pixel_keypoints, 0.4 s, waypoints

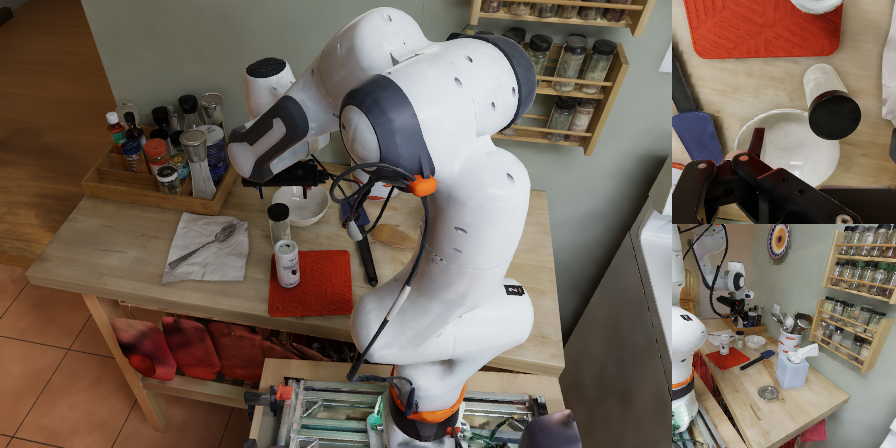R -113 -60 1175, 1 59 81, -100 0 1, 89. Camera 964, 0 -70 -71

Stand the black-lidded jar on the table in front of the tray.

R434416504464466508415466507
